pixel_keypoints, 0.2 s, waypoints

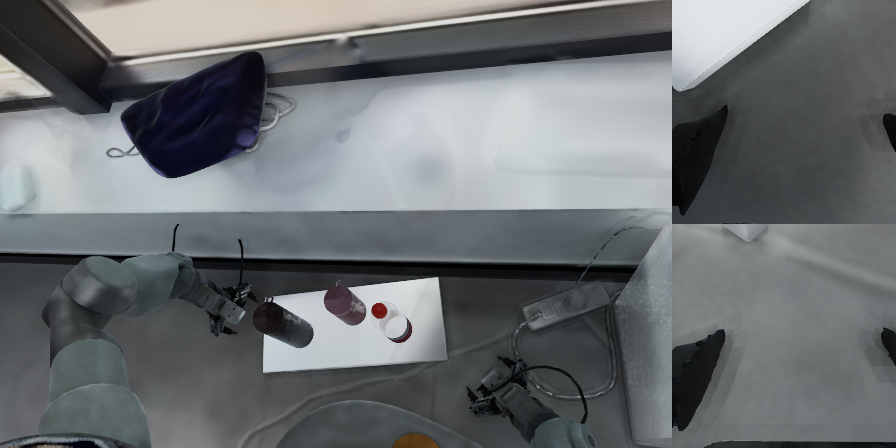R 325 329 1176, -20 -17 97, 73 -68 3, 92. L -233 249 1402, 44 45 78, -56 81 -17, 92. Camera 1260, -31 -37 -88

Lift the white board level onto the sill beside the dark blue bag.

R673759500627747500664694500 L378598500395645505418590502
